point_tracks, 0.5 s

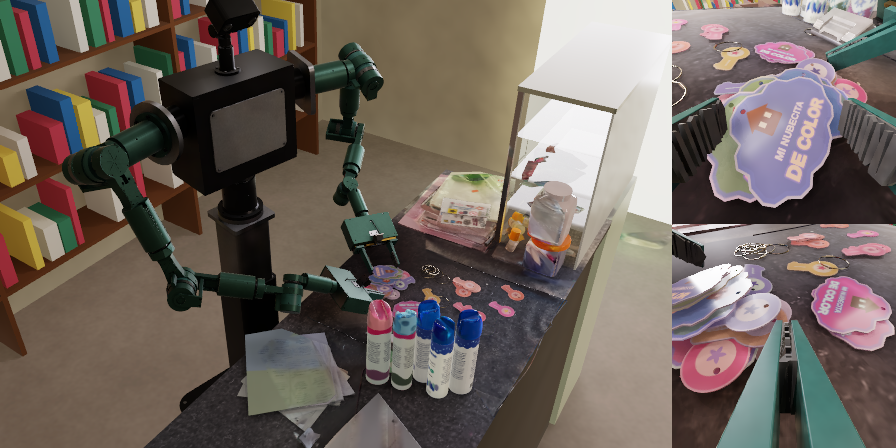R 120 205 1920, 78 22 59, 43 51 -75, 0. L 141 123 2022, 33 84 -43, -91 17 -37, 80. Base. Camera 1281, 0 -83 -56
0: (345.6, 289.7, 1.849)
1: (376.5, 294.4, 1.927)
2: (379.9, 298.5, 1.912)
10: (369.2, 231.2, 2.074)
11: (368.3, 268.4, 2.004)
12: (397.9, 262.1, 2.041)
base: (0.000, 0.000, 0.000)

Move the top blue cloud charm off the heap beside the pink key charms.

0: (345.4, 291.1, 1.847)
1: (376.3, 295.8, 1.925)
2: (379.7, 300.0, 1.910)
10: (369.3, 231.3, 2.074)
11: (370.1, 268.1, 2.006)
12: (396.5, 262.4, 2.039)
